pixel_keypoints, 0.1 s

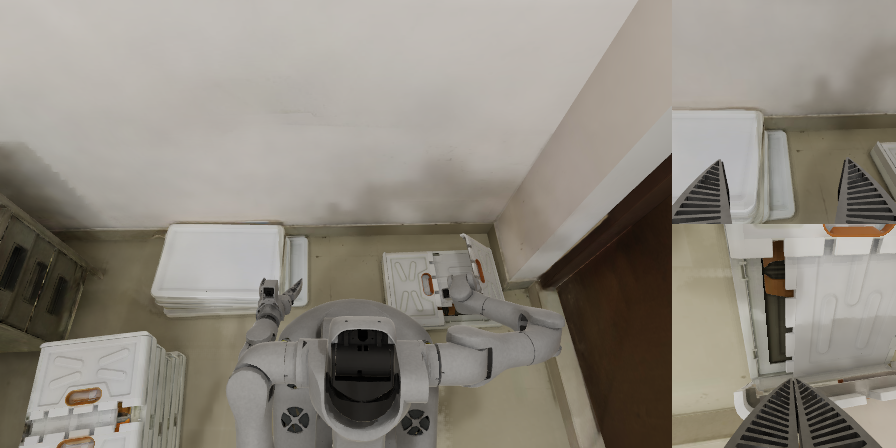R 561 293 1573, 45 29 84, -7 -93 36, 0. L -185 200 1371, 6 -36 93, 100 1 -6, 119. Camera 1725, -2 -51 -86

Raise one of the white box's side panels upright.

R638599496643609496642602496
